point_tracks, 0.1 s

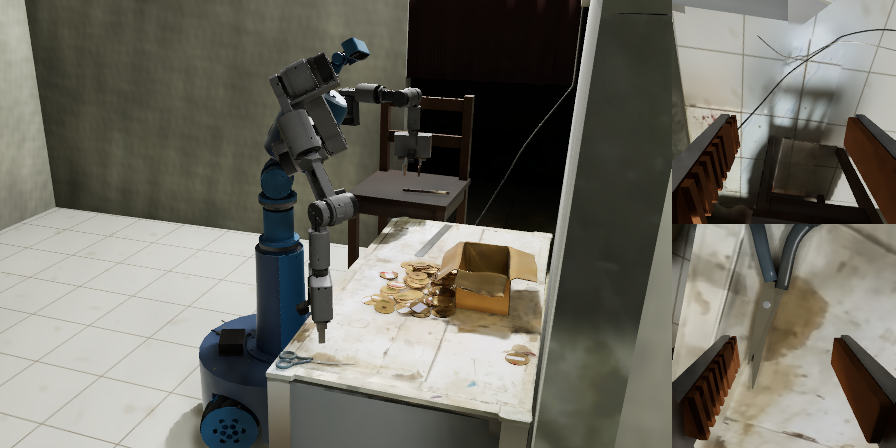R -34 251 1552, 1 94 35, -9 -35 93, 44. L 289 -196 2559, 0 94 34, -98 -7 21, 47. Base. Head -23 60. Camera 841, 0 -94 -34
0: (320.2, 285.7, 1.510)
1: (322.1, 339.5, 1.522)
2: (320.3, 325.7, 1.581)
10: (412.9, 141.8, 2.518)
11: (402.9, 172.1, 2.566)
12: (420.5, 173.1, 2.552)
base: (0.000, 0.000, 0.000)
head: (-0.403, 1.050)

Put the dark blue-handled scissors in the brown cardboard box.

0: (310.0, 290.8, 1.512)
1: (311.8, 344.6, 1.525)
2: (310.6, 330.5, 1.584)
10: (412.8, 141.8, 2.518)
11: (403.0, 172.2, 2.566)
12: (420.3, 173.2, 2.552)
